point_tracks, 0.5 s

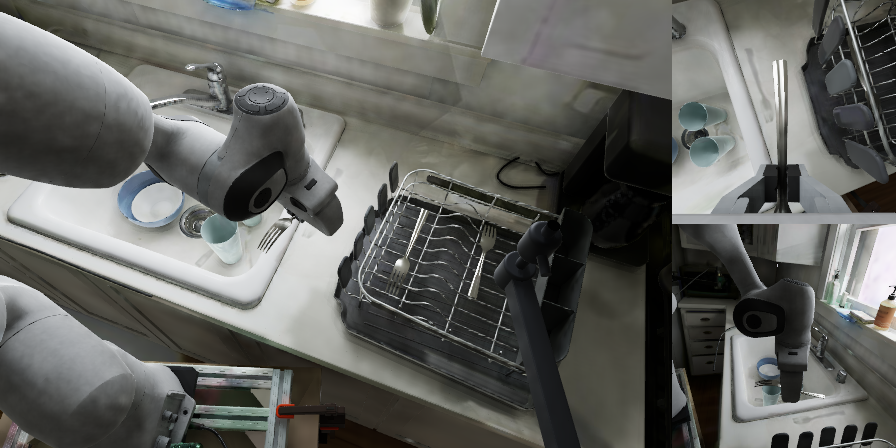R -71 -20 800, 8 49 87, 77 52 -37, 7. Camera 848, 0 -51 -86
0: (285.1, 174.0, 0.696)
1: (291.5, 209.2, 0.805)
2: (302.6, 216.8, 0.795)

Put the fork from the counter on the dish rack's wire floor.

0: (389.0, 159.4, 0.655)
1: (370.3, 199.2, 0.761)
2: (381.6, 204.0, 0.758)
